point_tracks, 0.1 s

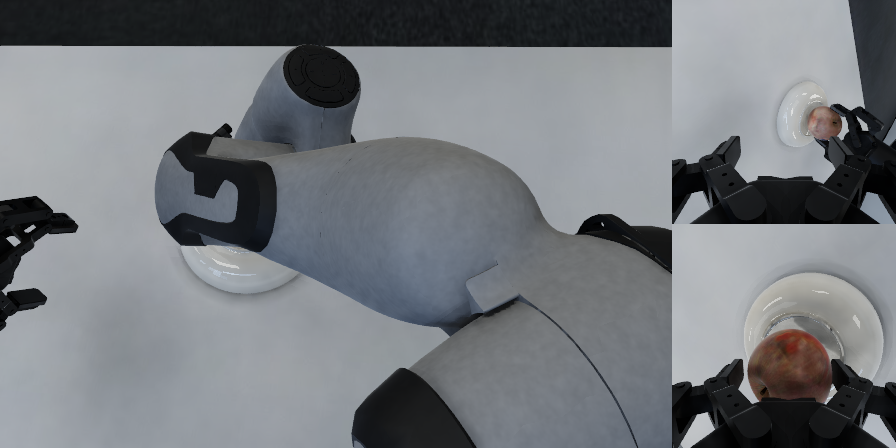R -113 -29 1020, -31 31 90, 71 71 0, 85. L -298 39 879, 49 -4 87, 45 -84 -30, 85. Camera 962, 0 -47 -88
0: (266.2, 163.8, 0.911)
1: (212.8, 170.1, 1.019)
2: (273.7, 230.7, 1.020)
10: (-49.9, 271.8, 0.774)
11: (70.1, 219.2, 0.863)
12: (35.0, 301.6, 0.894)

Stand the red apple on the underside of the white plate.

0: (270.0, 158.1, 0.894)
1: (215.3, 165.1, 1.002)
2: (277.4, 226.9, 1.002)
10: (-49.8, 271.8, 0.774)
11: (70.2, 219.2, 0.863)
12: (35.1, 301.6, 0.894)
